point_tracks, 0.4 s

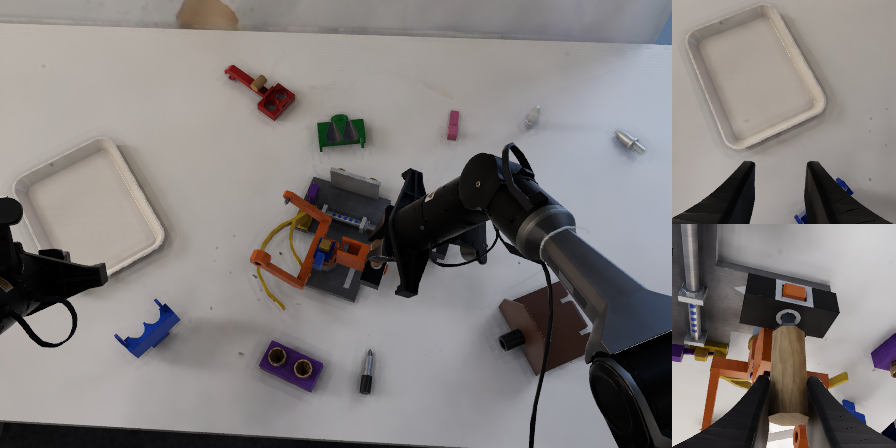R 57 32 811, -50 32 80, -9 90 -42, 18. L -319 44 678, -7 -18 98, 99 -9 5, 27. Camera 873, -2 -43 -90
0: (436.1, 217.9, 0.715)
1: (380.0, 234.6, 0.819)
2: (378.1, 261.3, 0.803)
10: (-4.2, 296.4, 0.560)
11: (69.2, 261.9, 0.679)
12: (25.6, 266.1, 0.676)

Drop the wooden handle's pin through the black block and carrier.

0: (434.9, 222.2, 0.725)
1: (379.3, 244.5, 0.826)
2: (378.4, 258.2, 0.818)
10: (-4.1, 296.4, 0.560)
11: (69.2, 261.8, 0.679)
12: (26.0, 266.0, 0.676)
